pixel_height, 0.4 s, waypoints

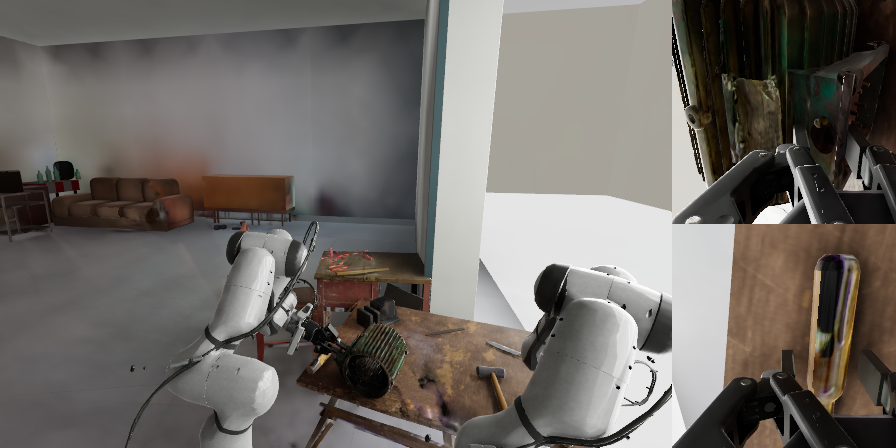R 677 815 894, 2 100 2, -96 1 29, 52. L 18 739 1171, 87 41 -26, -37 91 21, 32. Camera 840, 0 22 98, 100 0 0

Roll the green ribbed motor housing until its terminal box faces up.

R561407080500500503499 L345345127500496499498
